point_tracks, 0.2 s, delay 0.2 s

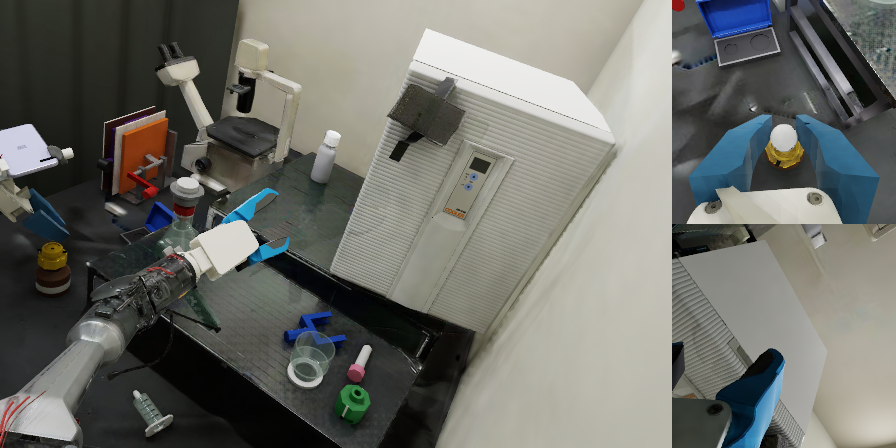R -106 -3 802, 54 -34 77, -51 -86 -2, 60. L -542 11 923, 26 55 79, 57 57 -59, 22. Camera 786, 29 -81 -51
0: (222.5, 249.2, 0.709)
1: (285.5, 242.5, 0.803)
2: (261.3, 202.2, 0.801)
10: (9.7, 192.5, 0.829)
11: (61.6, 236.1, 0.911)
12: (56.9, 223.7, 0.936)

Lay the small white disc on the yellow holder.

0: (222.6, 249.1, 0.709)
1: (285.6, 242.7, 0.803)
2: (261.2, 201.9, 0.801)
10: (6.4, 202.0, 0.832)
11: (57.7, 241.1, 0.921)
12: (55.7, 235.1, 0.933)
